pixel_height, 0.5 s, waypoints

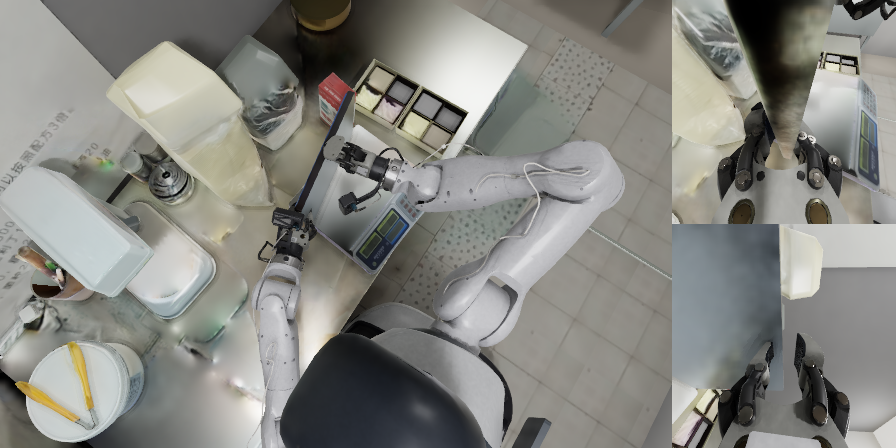R -21 876 374, -92 3 38, -3 -100 1, 29. L -82 990 265, 22 25 94, 97 1 -23, 13. Camera 1214, 0 98 22, 100 0 0

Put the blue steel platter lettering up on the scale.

R340148365498501500507 L305207225500500500487
